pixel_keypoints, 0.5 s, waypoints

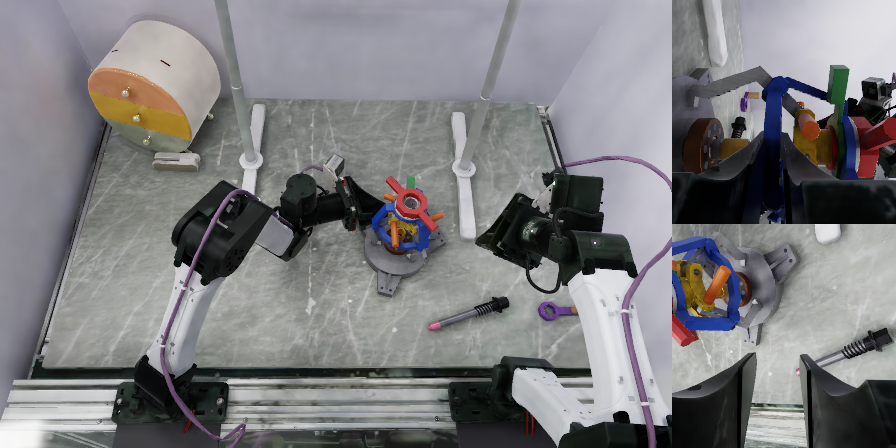R 279 34 874, -22 -15 96, 85 45 27, 36. L 105 -28 1002, 96 -22 18, 4 -51 -86, 12. Camera 954, 4 -51 -86

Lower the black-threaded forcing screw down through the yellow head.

R706583531655548531676583527 L495499500552476505550484495
